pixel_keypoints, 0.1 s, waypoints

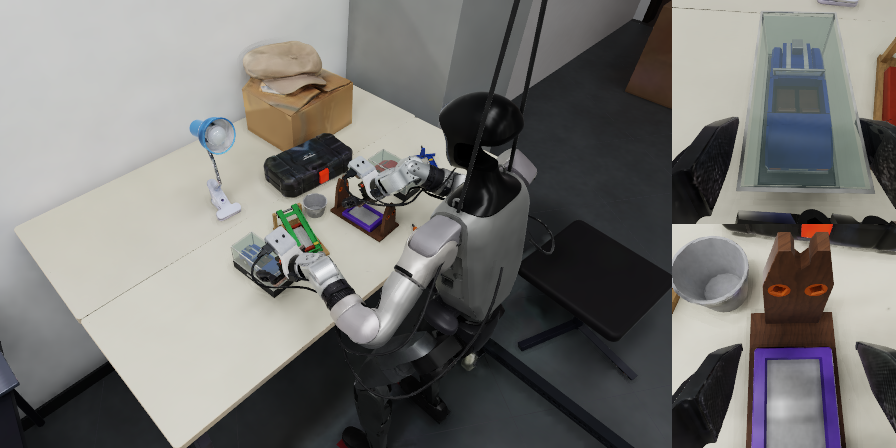R 51 -74 1355, -51 17 84, 68 -53 52, 78. L -150 92 1171, -62 -1 79, 67 -53 52, 79. Camera 961, 0 -71 -71

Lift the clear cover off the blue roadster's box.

R545443500506474499531445502 L463567509450544507420577510
